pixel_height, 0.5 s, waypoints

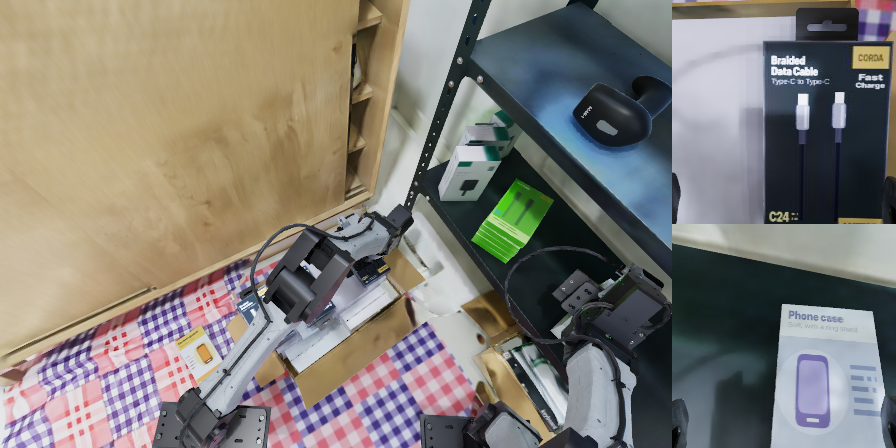R 520 700 229, 61 62 49, 66 -6 -75, 97. L 74 933 424, -19 94 27, 83 1 56, 98. Camera 1226, 2 87 49, 100 -2 0

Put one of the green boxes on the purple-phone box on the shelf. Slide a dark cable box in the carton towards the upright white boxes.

R556250559511485497501 L308282304503497499501
